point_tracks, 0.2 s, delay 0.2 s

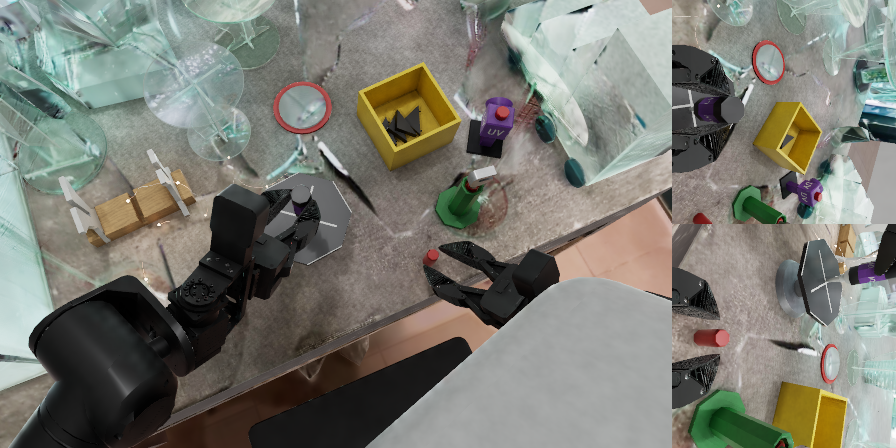R 158 56 820, -62 -35 70, 66 -72 23, 35. L -50 -31 720, 37 -53 76, 90 42 -14, 27. Camera 836, 0 -30 -95
0: (501.5, 293.9, 0.735)
1: (425.9, 272.9, 0.813)
2: (447.7, 247.0, 0.826)
10: (257.3, 251.3, 0.628)
11: (315.1, 208.2, 0.716)
12: (284.9, 194.1, 0.723)

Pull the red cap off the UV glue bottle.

0: (515.9, 299.3, 0.713)
1: (436.6, 277.4, 0.791)
2: (459.2, 250.2, 0.804)
10: (233.5, 242.9, 0.596)
11: (288.1, 205.2, 0.694)
12: (276.6, 195.2, 0.693)
